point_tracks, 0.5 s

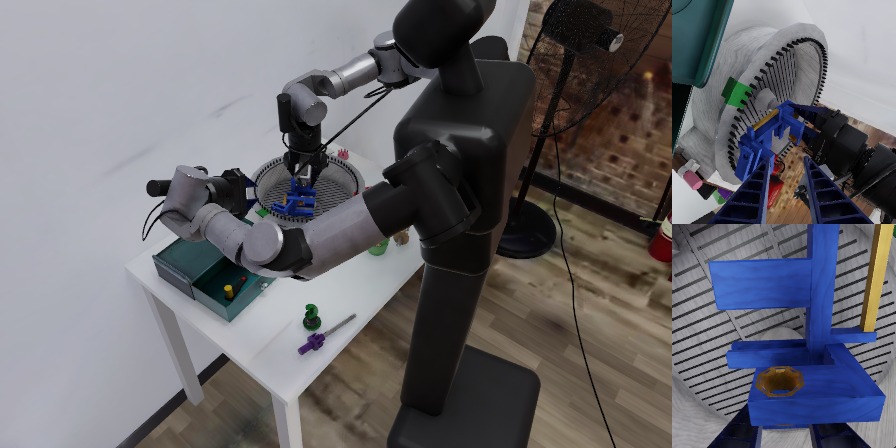R -87 -113 1465, -1 72 70, -100 -5 4, 33. L -206 -79 1286, 32 -11 94, -6 -99 -9, 31. Camera 1044, 1 -72 -70
0: (304.5, 150.6, 1.382)
1: (315.1, 185.1, 1.464)
2: (296.6, 184.2, 1.466)
10: (229.8, 195.3, 1.173)
11: (253.6, 182.6, 1.283)
12: (255.2, 202.6, 1.288)

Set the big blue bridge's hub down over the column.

0: (304.7, 154.4, 1.390)
1: (309.5, 188.2, 1.473)
2: (302.6, 187.9, 1.474)
10: (229.7, 195.4, 1.173)
11: (253.6, 182.8, 1.283)
12: (255.1, 202.6, 1.288)
